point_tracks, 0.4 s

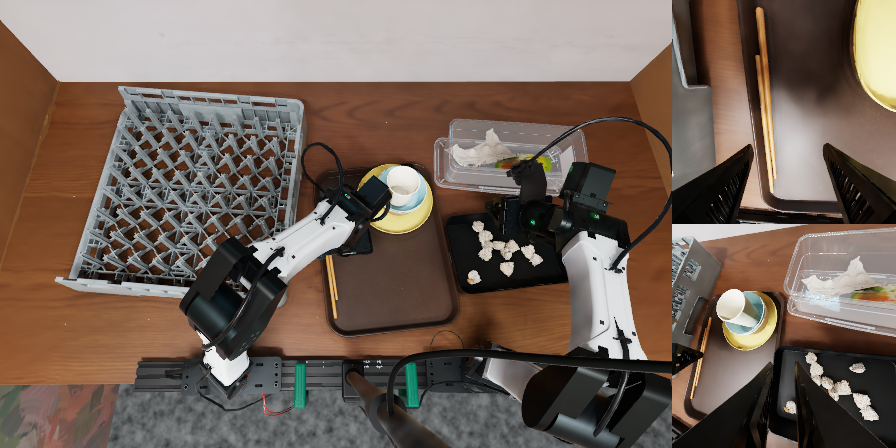R 318 -35 788, -33 -23 92, 94 -12 31, 21. L 13 50 871, -3 27 96, 99 -12 7, 70. Camera 900, 1 -35 -94
0: (543.2, 219.5, 0.678)
1: (486.1, 207.6, 0.782)
2: (502.7, 205.5, 0.795)
10: (344.6, 232.9, 0.756)
11: (361.7, 244.1, 0.874)
12: (321.7, 249.1, 0.868)

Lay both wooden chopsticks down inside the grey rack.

0: (543.2, 219.6, 0.679)
1: (485.9, 207.7, 0.782)
2: (502.8, 205.5, 0.795)
10: (342.7, 238.6, 0.774)
11: (359.5, 249.7, 0.892)
12: (320.3, 254.8, 0.885)
